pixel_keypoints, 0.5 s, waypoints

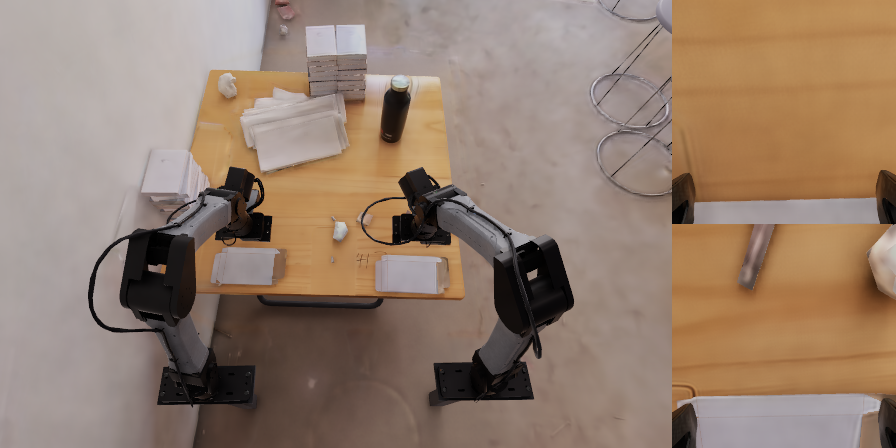R 202 33 1018, 1 29 96, 100 3 -2, 89. L -227 27 1061, 2 28 96, 100 3 -3, 89. Camera 986, -1 -47 -88

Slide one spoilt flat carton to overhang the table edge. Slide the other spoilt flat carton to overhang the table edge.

R584507530553525528599528526 L404496505437518505392516504
